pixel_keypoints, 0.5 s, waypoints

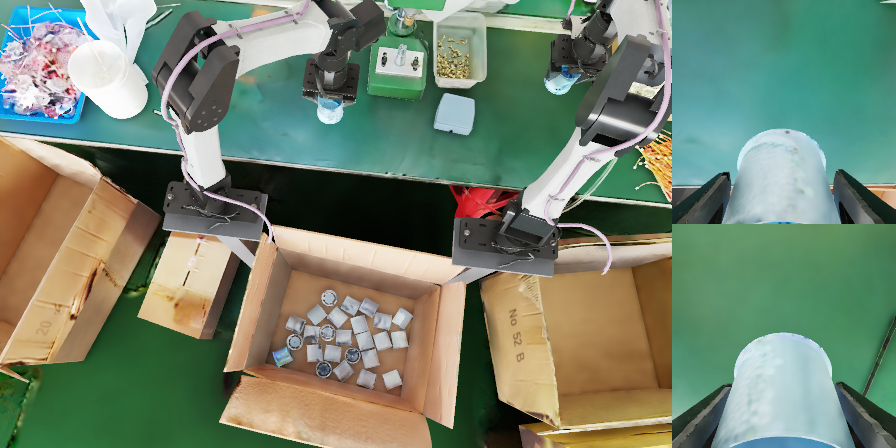R 470 -305 975, -1 26 97, 99 12 -3, 51. L -10 -256 968, -2 25 97, 99 13 -2, 51. Camera 1702, 0 -25 -97

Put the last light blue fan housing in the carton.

R672301470640347473661349474 L465374489479416490459407491
